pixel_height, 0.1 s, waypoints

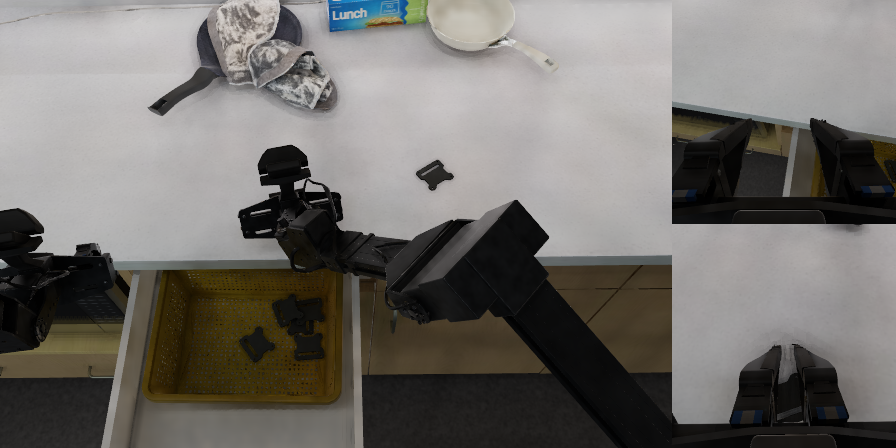R -95 822 519, -15 66 74, 98 0 21, 13. L -378 732 379, -13 62 78, 98 0 17, 59. Camera 845, -2 87 50, 100 2 0

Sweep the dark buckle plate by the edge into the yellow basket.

R288221009498500499499 L073254113500501500501
